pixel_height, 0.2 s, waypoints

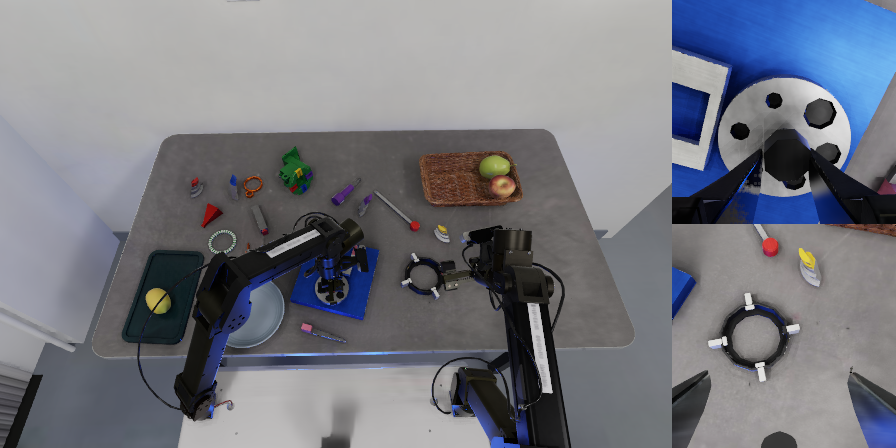R 268 770 371, -10 83 55, 98 0 18, 84. L -40 925 399, 0 100 -2, 9 -2 -100, 27. Camera 986, -2 85 53, 100 3 0

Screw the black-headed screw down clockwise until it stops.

R467267216500500500501 L331284059502564499473
